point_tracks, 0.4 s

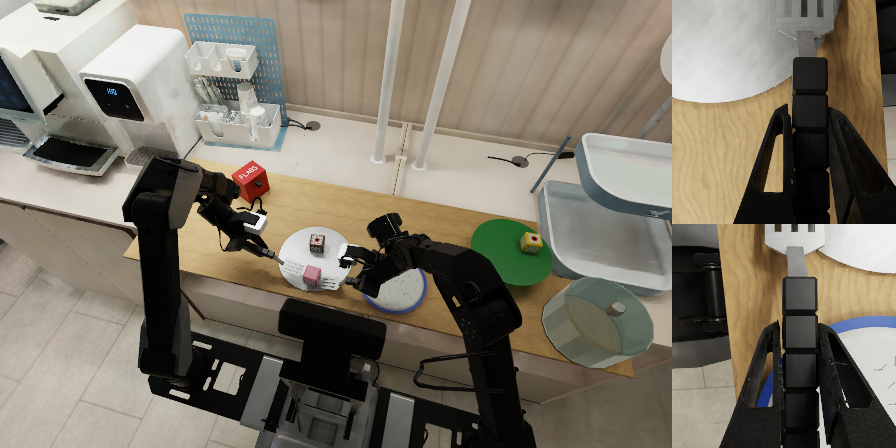R 56 146 879, -46 41 79, 30 -77 57, 16. L -192 70 914, 57 63 53, -33 77 -55, 16. Camera 904, 0 -58 -82
0: (385.4, 267.6, 0.784)
1: (356.3, 288.7, 0.868)
2: (360.1, 276.3, 0.889)
10: (228.5, 222.0, 0.850)
11: (259.0, 256.6, 0.904)
12: (265.2, 245.4, 0.924)

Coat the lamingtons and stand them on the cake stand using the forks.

0: (382.6, 269.9, 0.787)
1: (355.0, 287.4, 0.877)
2: (357.2, 280.5, 0.888)
10: (234.1, 222.5, 0.847)
11: (265.5, 255.0, 0.905)
12: (269.0, 248.8, 0.916)
